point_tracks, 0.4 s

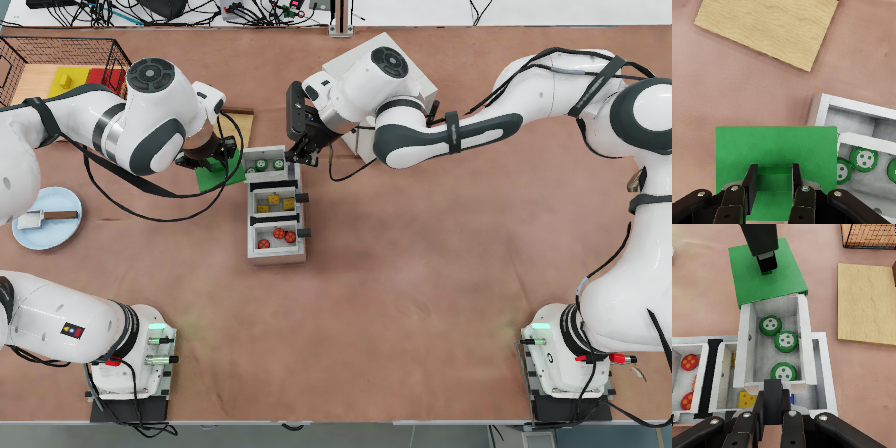R -101 -163 955, -57 32 76, -7 -94 34, 17. L -282 -140 944, 0 23 97, 95 -29 7, 32. Camera 1044, 0 -34 -94
0: (320.9, 130.4, 0.864)
1: (293.9, 162.2, 0.949)
2: (293.4, 148.7, 0.961)
10: (199.4, 142.6, 0.827)
11: (226.9, 161.4, 0.946)
12: (205.3, 167.6, 0.942)

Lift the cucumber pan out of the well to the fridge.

0: (321.1, 130.3, 0.863)
1: (293.9, 159.1, 0.951)
2: (293.6, 151.7, 0.958)
10: (198.4, 141.1, 0.830)
11: (218.6, 162.0, 0.948)
12: (210.3, 164.2, 0.946)
